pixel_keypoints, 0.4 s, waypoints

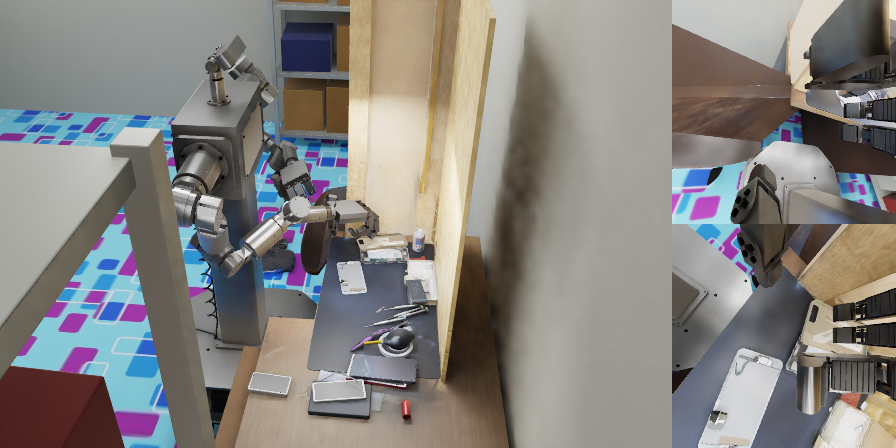R 47 27 2130, -9 72 69, -99 -11 -1, 82, tips -59 -47 147, -83 -141 146, -60 -160 143, -6 -90 64. L -118 -59 2248, 21 84 49, 55 31 -78, 104, tips -60 58 143, -83 173 130, -63 202 126, -11 105 33. Camera 1291, 0 -83 -56

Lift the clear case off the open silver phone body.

R518474501530517501497512501t500499500i500500500m500501500r500500500 L458430500477484498457467502t500500500i500500500m500500500r500500500
